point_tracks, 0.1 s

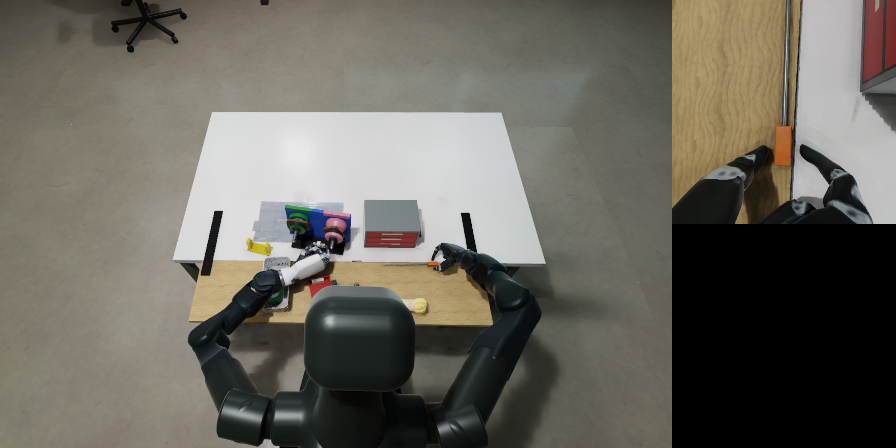R 342 138 1381, -37 57 73, -4 -80 60, 27, tips 8 90 174, 9 138 188, -5 90 119, -23 94 124, -42 95 121. L -57 77 1331, 16 -78 61, 99 13 -9, 38, tips -14 106 165, -14 169 173, 1 110 113, 22 112 112, 38 116 113. Camera 1257, -1 -53 -85
0: (454.0, 245.1, 1.293)
1: (435.2, 269.3, 1.367)
2: (432.7, 257.7, 1.395)
3: (0.008, 0.090, 0.174)
4: (0.009, 0.138, 0.188)
5: (-0.005, 0.090, 0.119)
6: (-0.023, 0.094, 0.124)
7: (-0.042, 0.095, 0.121)
10: (312.0, 277.7, 1.258)
11: (327.5, 248.1, 1.328)
12: (310.4, 245.8, 1.334)
13: (-0.014, 0.106, 0.165)
14: (-0.014, 0.169, 0.173)
15: (0.001, 0.110, 0.113)
16: (0.022, 0.112, 0.112)
17: (0.038, 0.116, 0.113)

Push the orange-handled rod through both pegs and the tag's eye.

0: (453.4, 245.6, 1.296)
1: (434.1, 267.7, 1.375)
2: (432.3, 259.4, 1.395)
3: (0.008, 0.092, 0.173)
4: (0.009, 0.134, 0.187)
10: (312.0, 277.7, 1.258)
11: (321.9, 247.3, 1.330)
12: (316.0, 246.5, 1.332)
